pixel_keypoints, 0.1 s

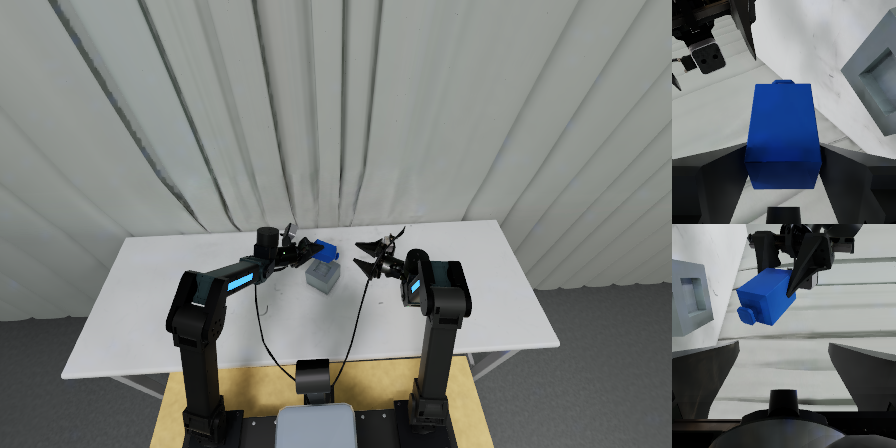R 68 92 952, -90 -33 29, 0 -66 -75, 83. L -58 86 974, 81 -9 57, -48 45 75, 46. Camera 1002, 0 -64 -77

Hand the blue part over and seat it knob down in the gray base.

R561564496524558500525527492 L451546495478545500487539513
